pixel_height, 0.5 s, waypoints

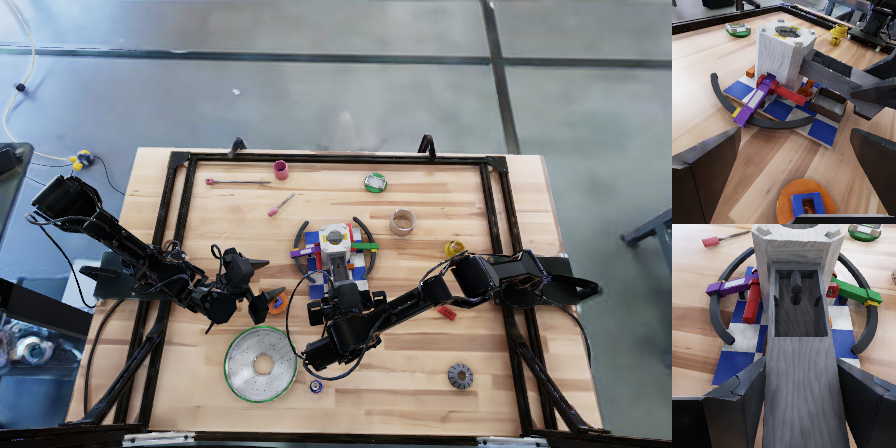R 24 957 267, -13 64 76, 99 0 17, 42. L -145 926 292, 79 45 42, 54 -16 -83, 79. Camera 1024, 1 91 42, 100 -1 0

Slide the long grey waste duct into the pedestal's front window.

R341288071495504500458 L272277099499499500501
